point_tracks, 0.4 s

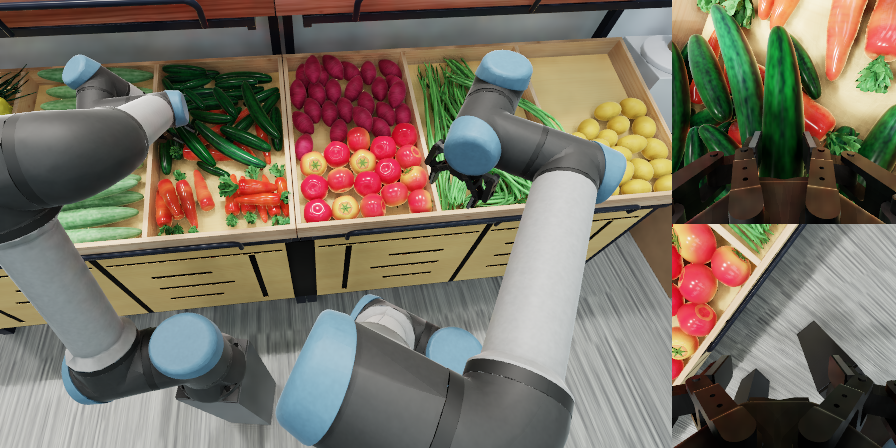R 242 -67 807, -3 56 83, 72 59 -37, 85. L -424 -253 1070, 43 25 87, -74 65 18, 34. Camera 1539, 2 -53 -85
0: (469.6, 151.2, 0.707)
1: (431.4, 178.4, 0.827)
2: (473.0, 206.3, 0.787)
10: (146.2, 111.1, 0.966)
11: (176.7, 139.5, 1.075)
12: (189.8, 126.1, 1.065)

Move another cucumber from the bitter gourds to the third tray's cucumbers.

10: (147.7, 113.6, 0.983)
11: (179.7, 141.8, 1.087)
12: (189.4, 131.7, 1.080)
